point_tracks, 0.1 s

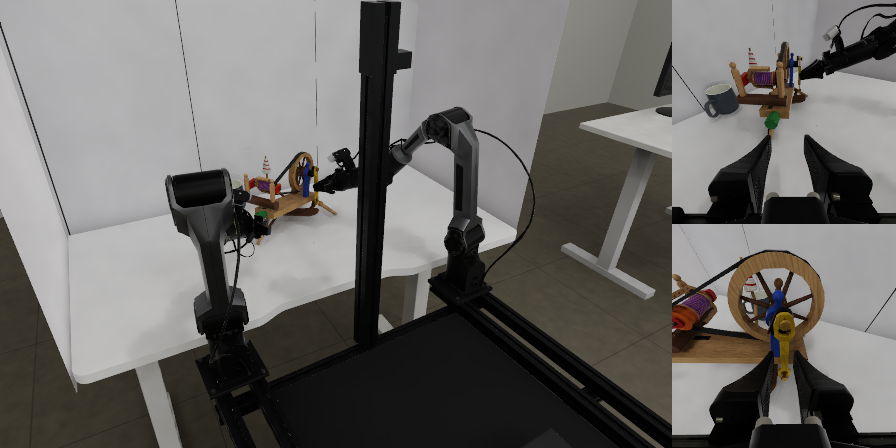R -48 -116 1376, -82 13 55, 48 -35 80, 23. L -202 -5 1164, 31 -11 94, 94 18 -29, 41. Camera 705, 0 -87 -50
0: (353.6, 177.9, 1.309)
1: (316.2, 187.3, 1.358)
2: (323.4, 183.3, 1.393)
10: (231.5, 227.5, 1.051)
11: (267.3, 224.1, 1.155)
12: (245.9, 219.7, 1.173)

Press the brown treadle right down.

0: (354.2, 177.9, 1.308)
1: (316.6, 187.4, 1.357)
2: (324.0, 183.4, 1.392)
10: (231.5, 227.5, 1.051)
11: (267.3, 224.1, 1.155)
12: (245.8, 219.7, 1.173)
